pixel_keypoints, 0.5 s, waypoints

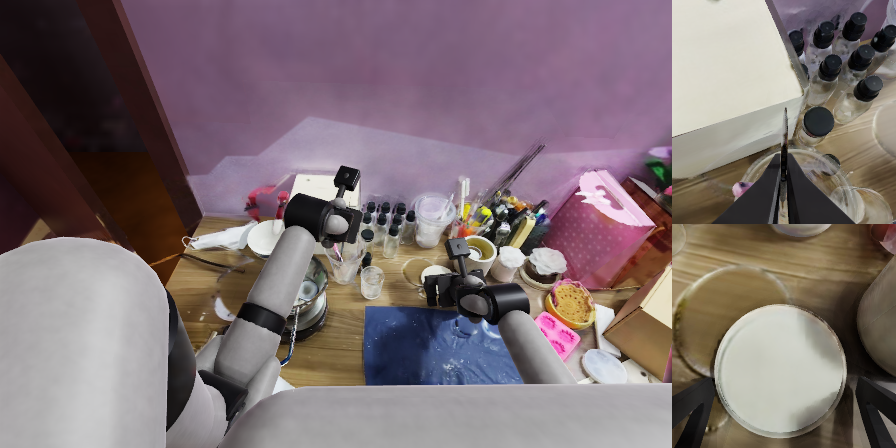R 259 143 793, -10 5 99, 99 -11 11, 88. L 23 -2 738, 29 4 96, 92 28 -29, 4. Base. Camera 686, -1 -70 -71

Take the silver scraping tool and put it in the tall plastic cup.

R629594515583588512628579513 L496495499515500500508496498 B500500500
